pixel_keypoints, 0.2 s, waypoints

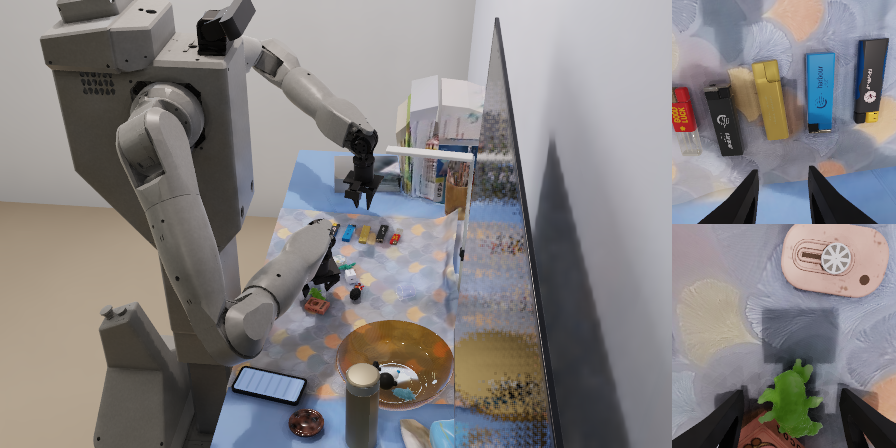R -54 177 2015, -8 70 71, 93 -21 31, 60. L 79 -56 2212, 0 83 56, -94 -19 29, 30. Camera 1304, 0 -83 -56

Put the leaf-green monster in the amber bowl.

R482557503464607503494595504 L528418501518468501536474500
